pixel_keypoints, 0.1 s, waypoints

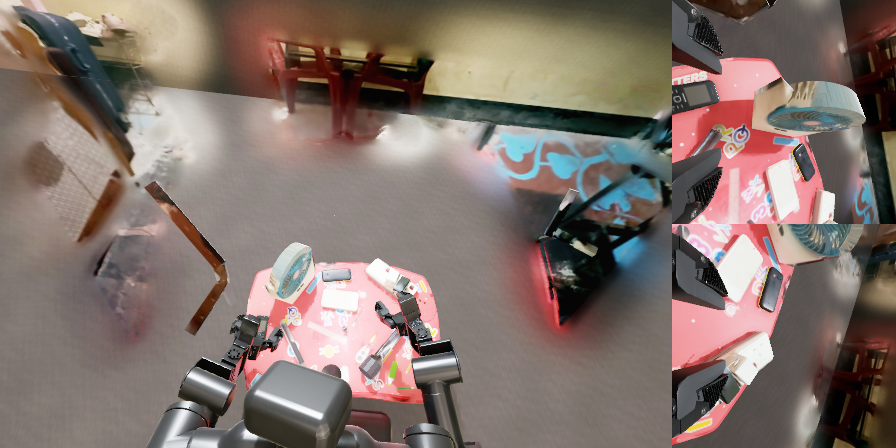R 181 255 1227, -29 -35 89, 92 -36 15, 59. L -232 317 1175, 19 -27 95, 93 36 -8, 82. Camera 1336, 2 -49 -87

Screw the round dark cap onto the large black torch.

R575641501547626499562608501 L426680491454667493428643496
